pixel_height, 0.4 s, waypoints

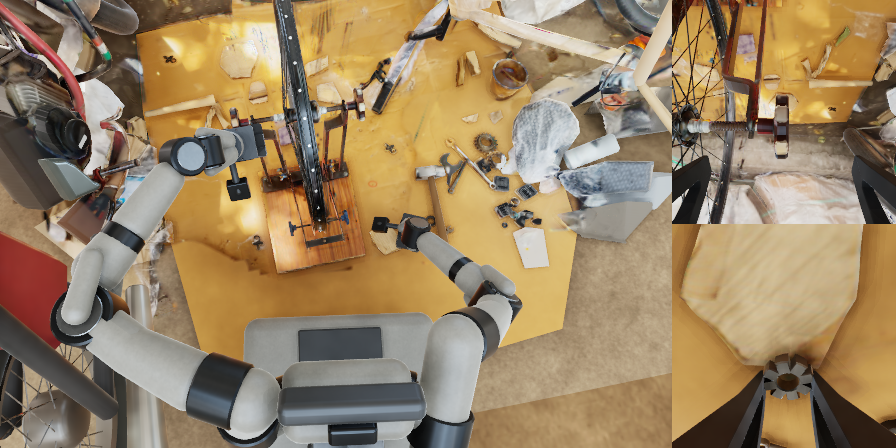R 223 1344 409, 2 100 1, 24 -1 97, 27. L -211 913 495, -9 85 52, -98 1 -19, 89. Camera 1359, 1 95 32, 100 -1 0

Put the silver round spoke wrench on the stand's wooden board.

R403239039500464499489 L234144446500500500501
